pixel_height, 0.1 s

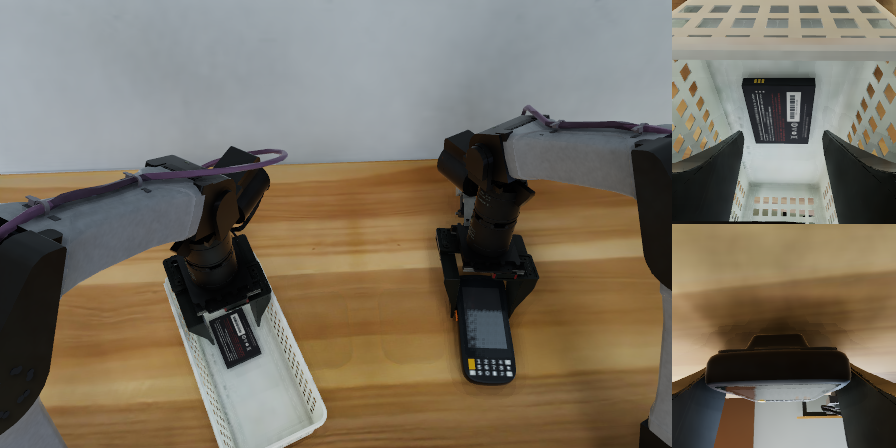R 227 709 323, 0 95 -32, 100 -1 -4, 75. L -115 687 283, -1 100 -2, 90 2 43, 60. Camera 723, 3 84 54, 100 -3 0

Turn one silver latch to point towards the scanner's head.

R479307015500500500459 L229314069500500500499
